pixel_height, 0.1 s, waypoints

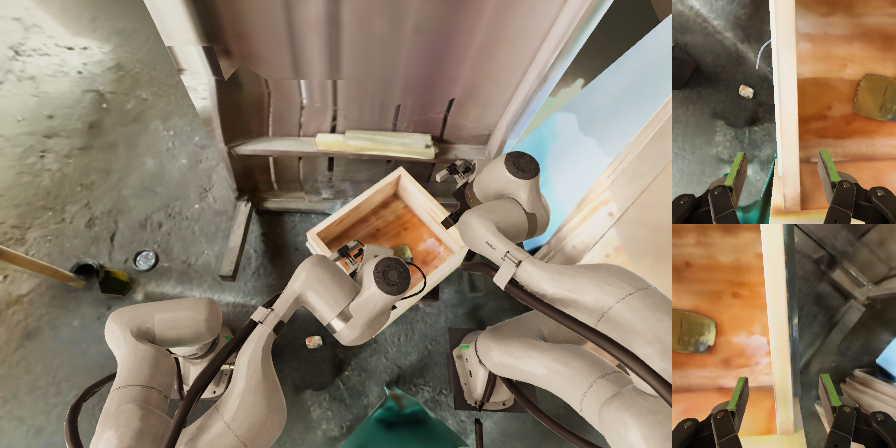R 324 968 467, -9 99 15, 80 -1 60, 71. L 49 966 249, -12 98 16, 79 0 61, 71. Camera 1490, -1 91 42, 100 1 0

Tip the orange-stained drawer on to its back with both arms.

R453217520501499503499 L363294521499499499500
